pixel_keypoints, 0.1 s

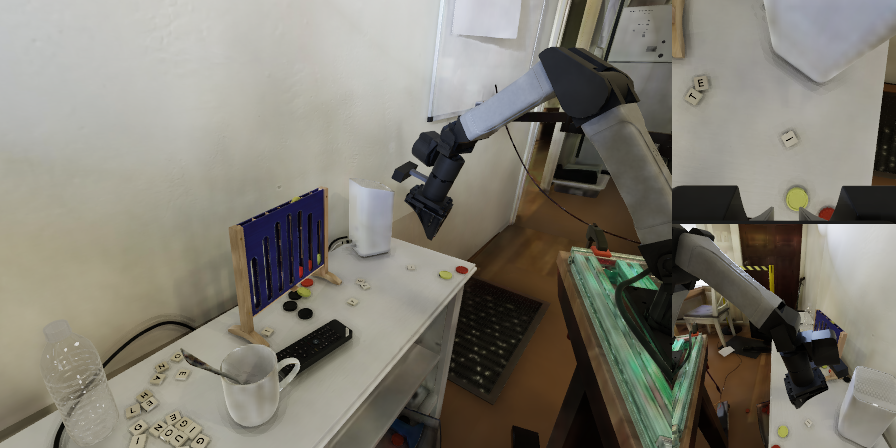R 239 24 883, -28 78 55, 53 -35 77, 21. Camera 504, 0 -91 -41

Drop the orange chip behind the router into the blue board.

R624462525602530514609519522
